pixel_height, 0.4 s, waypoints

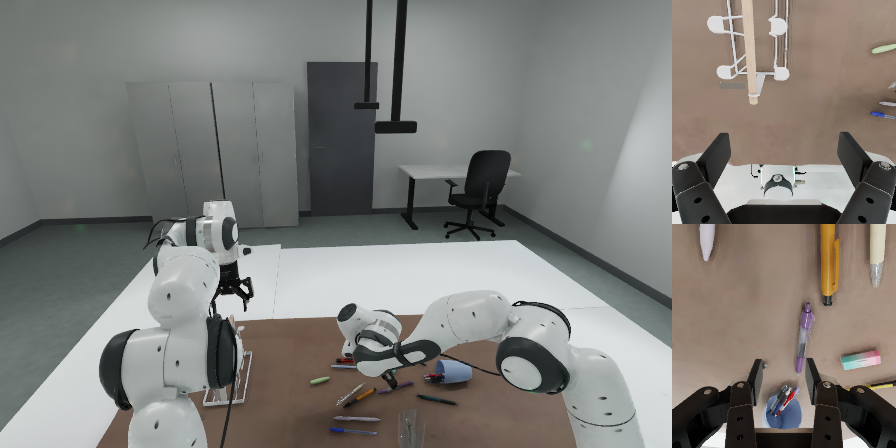R 181 907 899, 44 89 13, -36 4 93, 44. L -324 639 903, 5 99 -15, 99 -3 13, 88. Camera 976, 0 36 93, 100 0 0

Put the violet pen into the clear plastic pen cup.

R386386025510501487499
